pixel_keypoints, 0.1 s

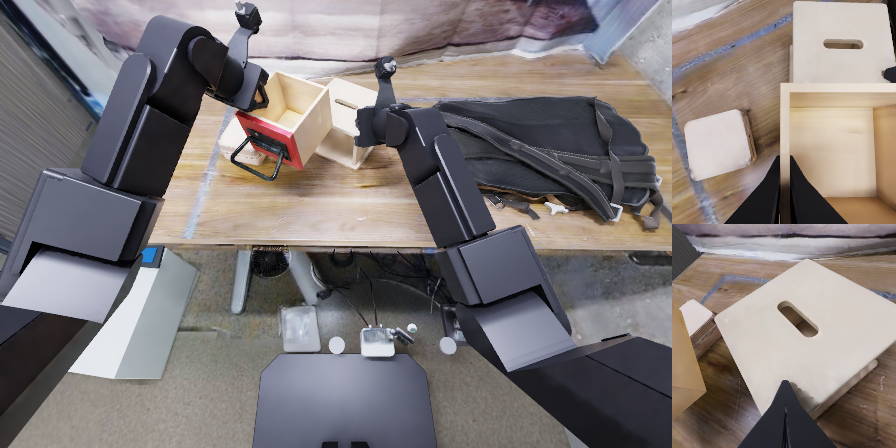R 48 -210 564, -46 -36 82, 89 -25 39, 0. L -135 -225 498, 31 -5 95, 86 43 -26, 5. Base. Camera 509, 0 -50 -87

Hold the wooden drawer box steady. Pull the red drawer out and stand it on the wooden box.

R559362516520358516528357516 L378263489430316492422311490 B500500500
